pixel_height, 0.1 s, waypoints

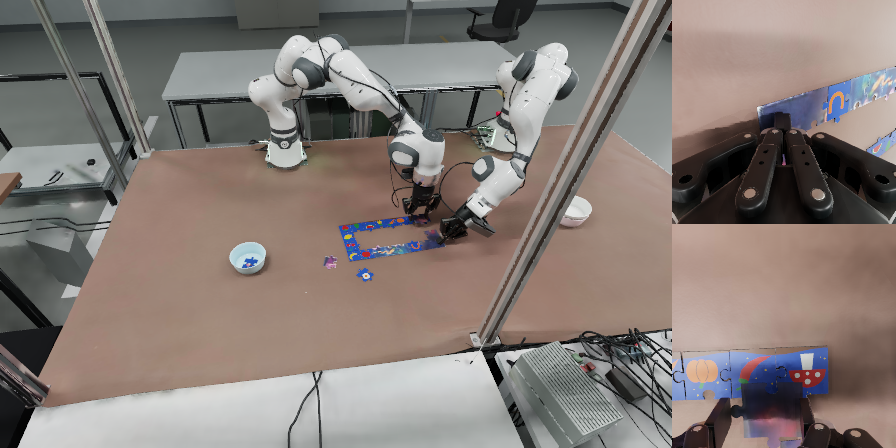R 313 952 1063, 3 100 2, 98 -3 18, 55. L 376 971 959, -56 82 -8, -81 -57 -11, 0. Camera 987, 0 68 73, 100 0 0

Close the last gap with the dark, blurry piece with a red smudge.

R424221028497498504489 L440241010501500500499
